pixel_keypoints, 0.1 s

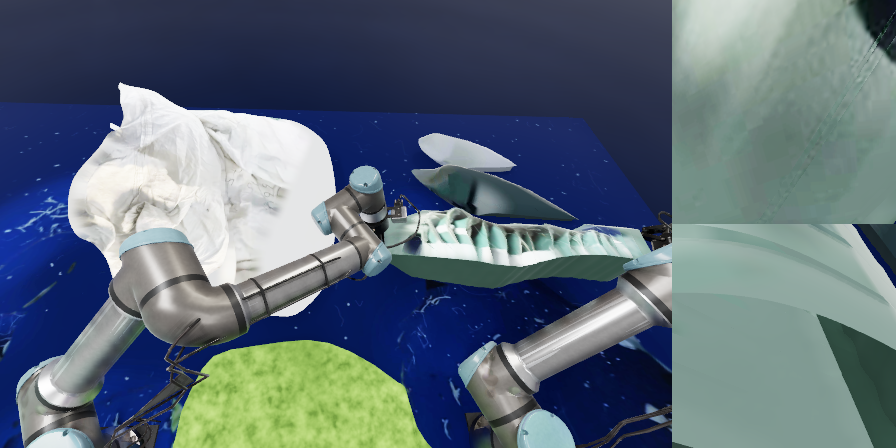R 928 89 1042, -58 28 77, 37 -75 55, 87. L 143 68 1034, 23 58 78, -9 81 -57, 63. Camera 996, 6 -57 -82

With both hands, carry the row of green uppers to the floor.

R822547556776577552773538549 L539519556544558562544541539
